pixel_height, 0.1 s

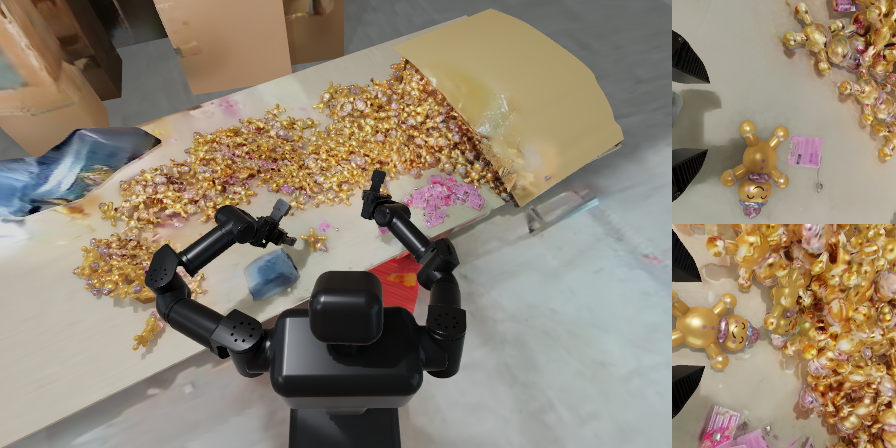R 162 1279 879, 20 70 69, 96 1 -28, 69. L -200 1251 669, 27 89 38, 80 1 -59, 55. Camera 1346, -1 87 50, 100 1 0

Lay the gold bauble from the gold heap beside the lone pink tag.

R378195067500500500499 L286238095500499499501
